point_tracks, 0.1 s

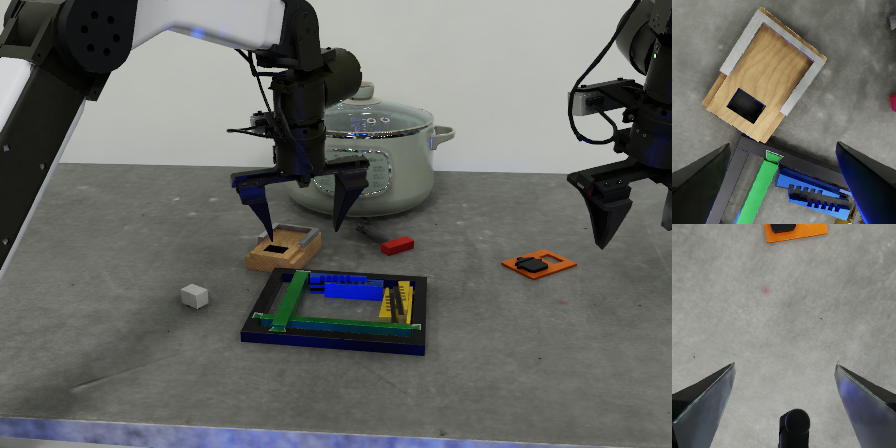R 301 5 659, 2 81 59, 94 -22 27, 78. L -40 5 818, 1 86 52, 96 -15 23, 79. Camera 368, 0 -93 -37
0: (670.0, 121.5, 0.588)
1: (595.9, 240.4, 0.646)
2: (675.5, 218.7, 0.672)
10: (300.3, 138.4, 0.756)
11: (342.1, 221.7, 0.830)
12: (264.2, 233.8, 0.806)

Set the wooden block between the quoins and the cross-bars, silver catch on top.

0: (670.2, 121.5, 0.589)
1: (595.7, 240.4, 0.646)
2: (675.7, 218.7, 0.673)
10: (292.5, 135.4, 0.766)
11: (337.7, 219.2, 0.834)
12: (258.6, 224.3, 0.829)
